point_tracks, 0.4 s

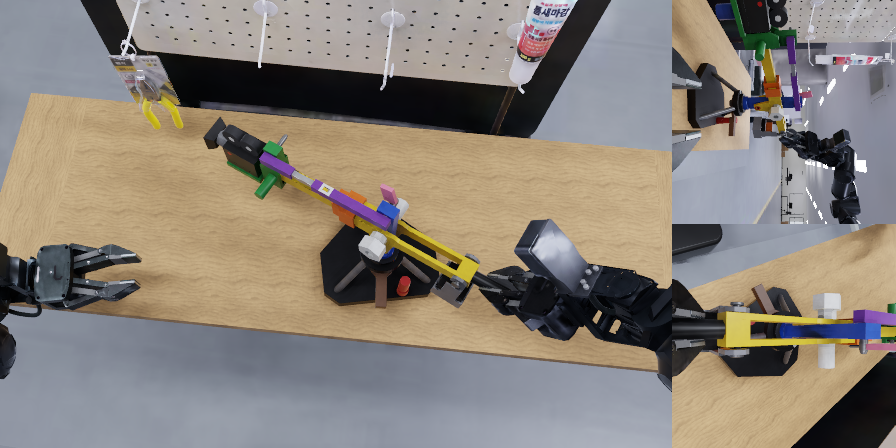R 209 84 877, -52 -3 85, 54 -78 30, 16. L -292 67 954, 100 -9 -2, 7 93 -35, 33. Camera 1164, 0 -36 -93
0: (573.6, 300.7, 0.774)
1: (490.7, 300.1, 0.871)
2: (503.8, 277.5, 0.882)
10: (45.0, 278.8, 0.957)
11: (128.4, 289.8, 0.945)
12: (129.7, 253.9, 0.963)

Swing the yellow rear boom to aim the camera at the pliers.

0: (573.8, 307.4, 0.786)
1: (492.1, 297.8, 0.882)
2: (499.3, 285.4, 0.888)
10: (45.2, 278.8, 0.957)
11: (128.6, 289.8, 0.945)
12: (129.9, 254.0, 0.964)
